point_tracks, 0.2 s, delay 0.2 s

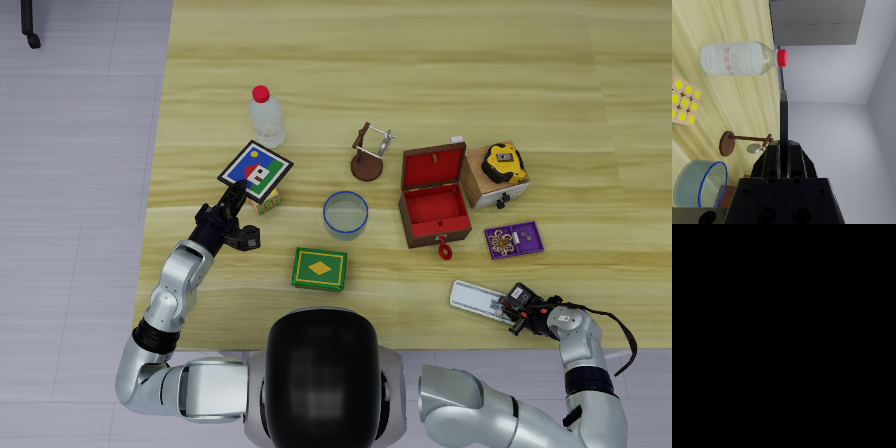R 317 146 965, -31 -12 94, -67 74 -12, 20. L -152 -61 856, 41 -77 48, 9 -49 -87, 6. Camera 975, 2 -35 -94
0: (556.2, 323.8, 0.852)
1: (516.6, 295.9, 0.967)
2: (503.0, 312.3, 0.962)
10: (203.1, 245.4, 0.798)
11: (242.0, 182.1, 0.845)
12: (242.9, 191.0, 0.867)

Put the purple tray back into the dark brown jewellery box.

0: (563.1, 321.1, 0.829)
1: (521.9, 291.8, 0.944)
2: (508.2, 307.8, 0.939)
10: (203.2, 245.4, 0.798)
11: (242.2, 183.1, 0.847)
12: (243.0, 189.9, 0.865)
